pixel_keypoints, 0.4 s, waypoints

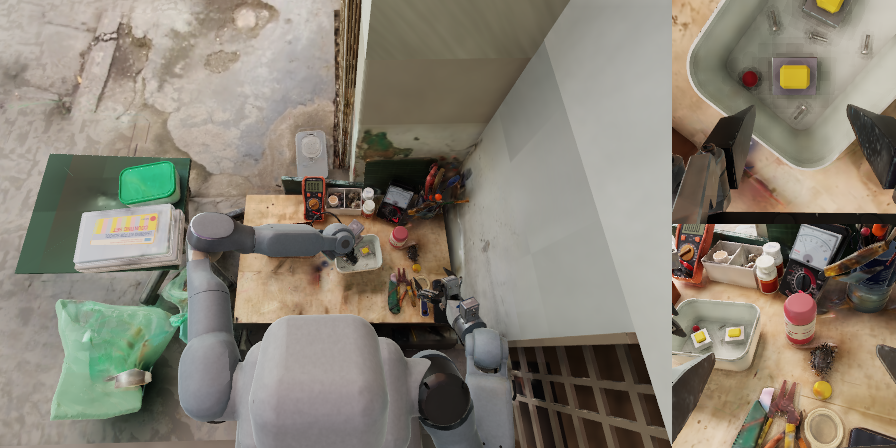R 291 153 1094, -27 -52 81, 95 -29 13, 101. L 39 120 1287, 10 26 96, 74 63 -25, 60. Camera 1337, 0 -35 -94

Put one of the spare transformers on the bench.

L510541544520561540504538541
